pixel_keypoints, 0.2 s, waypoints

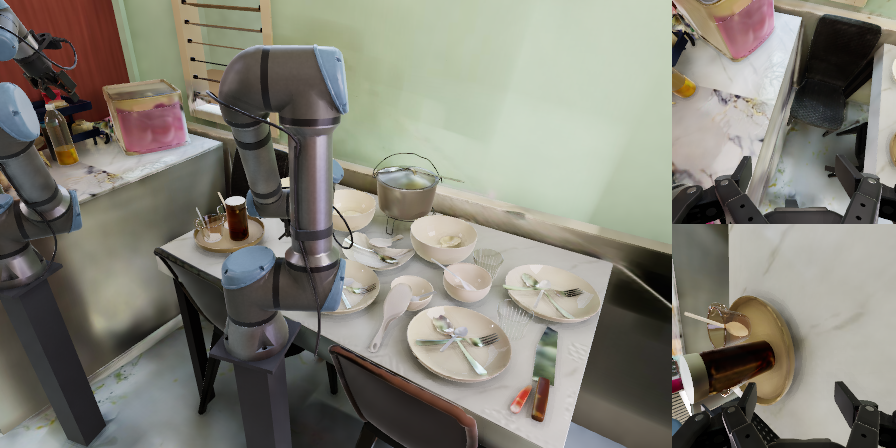R -201 11 1358, -59 50 63, 67 74 5, 82. L -853 -393 1390, 16 55 82, 95 14 -28, 88. Camera 769, 0 -87 -50

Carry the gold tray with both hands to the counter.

R456475500425489500446521500 L206268502247317501219314503
